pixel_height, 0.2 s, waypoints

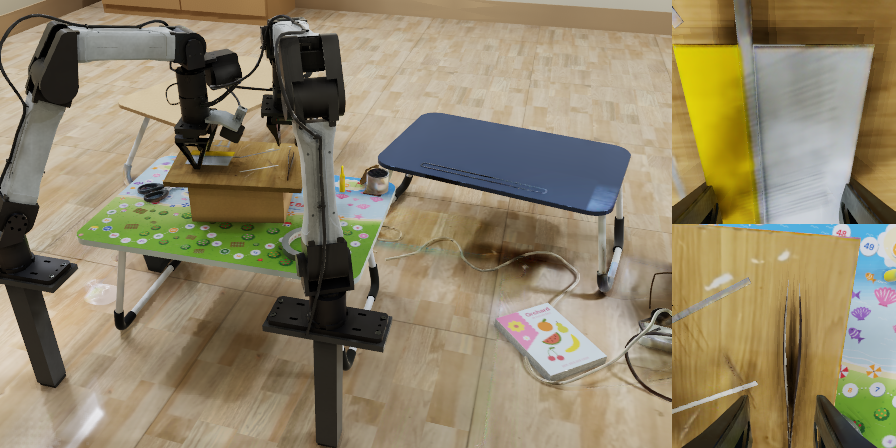R -104 578 1268, -5 97 23, 100 5 2, 34. L -290 614 1265, -1 100 5, -10 5 -99, 60. Camera 1037, 0 53 85, 100 0 0

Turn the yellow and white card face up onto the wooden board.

R289139461498499497499 L199157421498498502490
